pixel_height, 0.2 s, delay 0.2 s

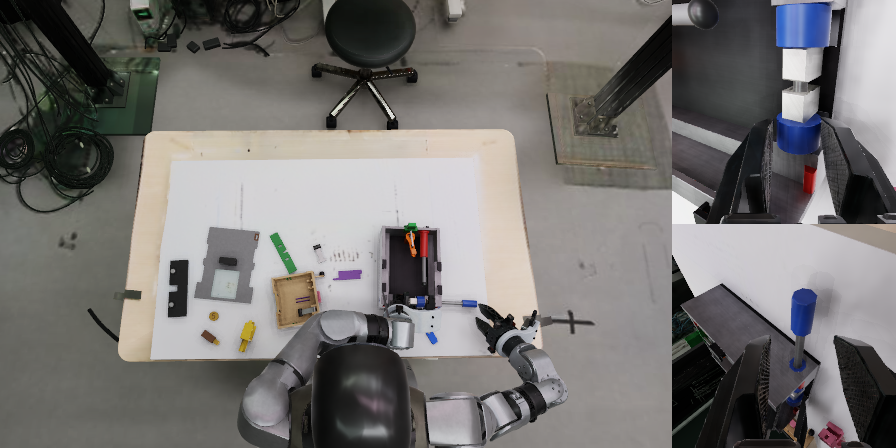R 337 1064 134, -35 65 67, -3 71 -70, 34. L 159 1086 160, 15 86 48, -3 49 -87, 25. Camera 1115, 1 95 31, 100 -1 0

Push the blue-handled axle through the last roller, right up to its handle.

R477311033500500499499 L401303029500500500476
